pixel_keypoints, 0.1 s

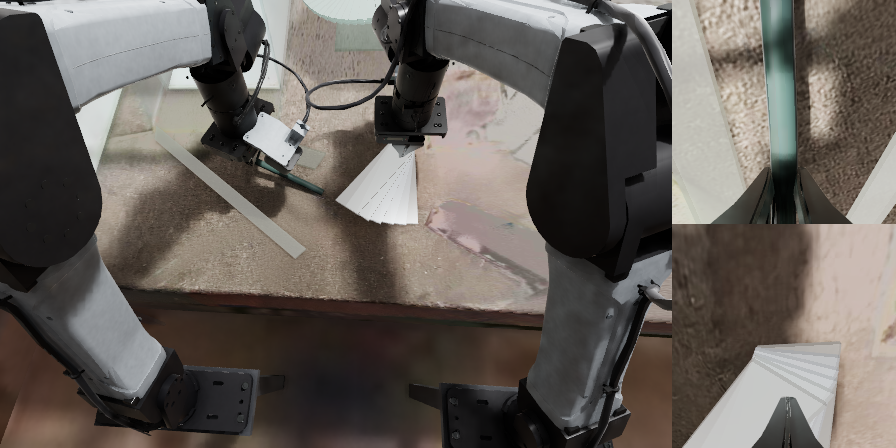R 109 -125 583, 2 38 92, 100 3 -4, 0. L -140 -113 581, 0 37 93, -43 84 -33, 13. Camera 525, -3 -39 -92

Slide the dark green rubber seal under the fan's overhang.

R578318507559394505571395504 L402334514417415511426398508
